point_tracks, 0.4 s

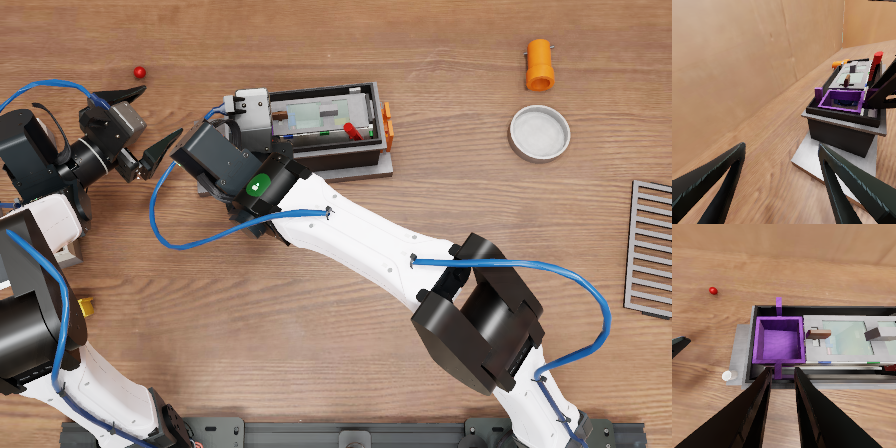R -110 -106 850, -7 -42 91, 99 -11 3, 24. L -251 -155 854, 67 -61 42, 65 76 7, 74. Camera 895, 1 -31 -95
0: (253.2, 177.8, 0.741)
1: (241.5, 149.7, 0.849)
2: (273.2, 146.3, 0.850)
10: (84.9, 162.3, 0.803)
11: (179.4, 139.7, 0.857)
12: (134.5, 87.9, 0.851)

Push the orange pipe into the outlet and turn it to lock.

0: (288.5, 175.6, 0.687)
1: (267.5, 145.0, 0.793)
2: (301.8, 141.9, 0.797)
10: (85.1, 162.4, 0.803)
11: (179.5, 139.7, 0.857)
12: (134.8, 88.2, 0.851)
